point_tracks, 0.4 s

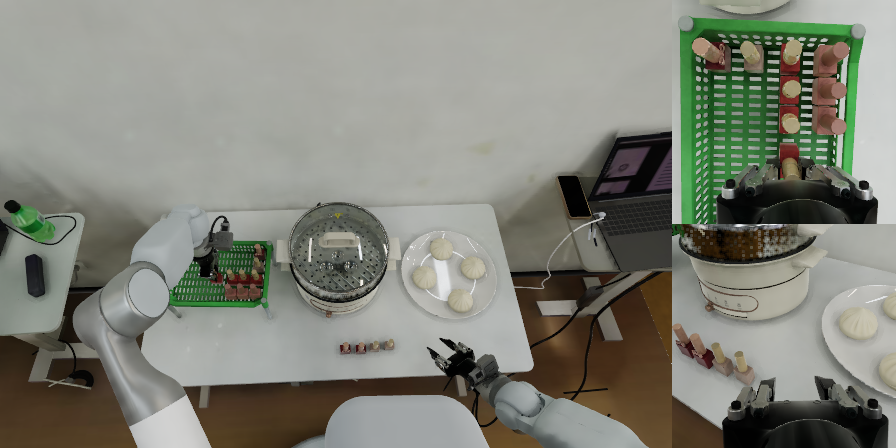R 281 339 1210, -40 -21 89, 84 -46 27, 44. L -351 153 1263, -2 49 87, 0 87 -49, 21. Camera 1348, 1 -49 -87
0: (464.8, 366.6, 1.104)
1: (427.2, 351.0, 1.202)
2: (445.0, 338.8, 1.219)
10: (205.9, 259.0, 1.158)
11: (215.0, 283.0, 1.253)
12: (216.9, 269.8, 1.273)

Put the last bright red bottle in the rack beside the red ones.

0: (464.8, 366.6, 1.104)
1: (427.1, 351.0, 1.202)
2: (445.0, 338.7, 1.219)
10: (210.8, 260.6, 1.168)
11: (219.6, 283.5, 1.264)
12: (221.2, 271.8, 1.282)
